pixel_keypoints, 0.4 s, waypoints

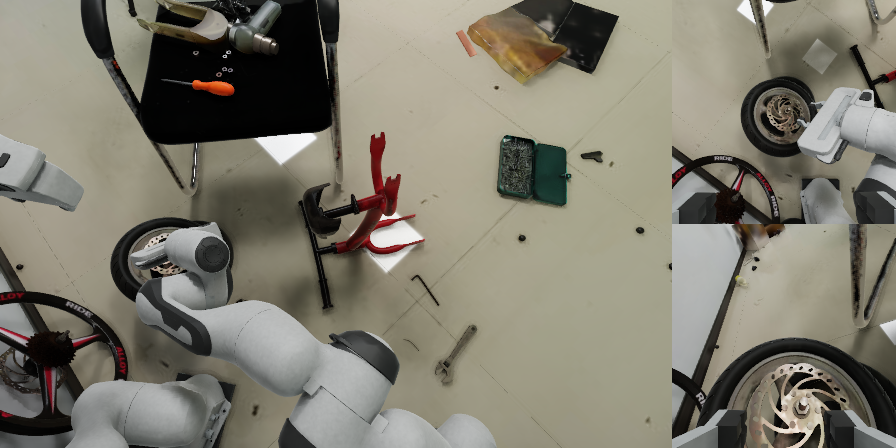R -427 50 922, -65 -4 76, 72 -36 60, 43. L -500 -41 613, 0 38 92, 98 17 -7, 78. Camera 1166, 0 -38 -92

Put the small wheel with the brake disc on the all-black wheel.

R353536496324538494351523499 L147408500236472500183457500
